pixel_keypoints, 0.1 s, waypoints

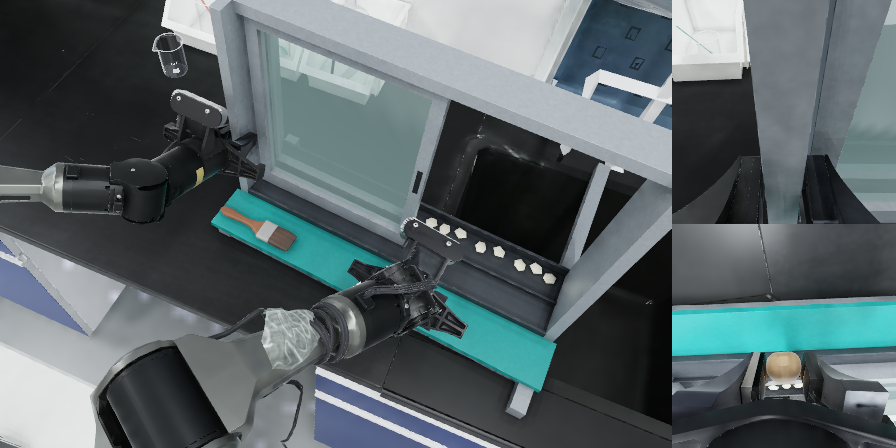R 99 102 766, 16 15 98, -86 -46 21, 26. L -149 -135 847, 42 -45 79, 88 42 -23, 15. Camera 817, 4 -54 -84

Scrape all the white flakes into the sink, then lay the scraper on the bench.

R570602517578611518566601511 L355413501409373503398366499
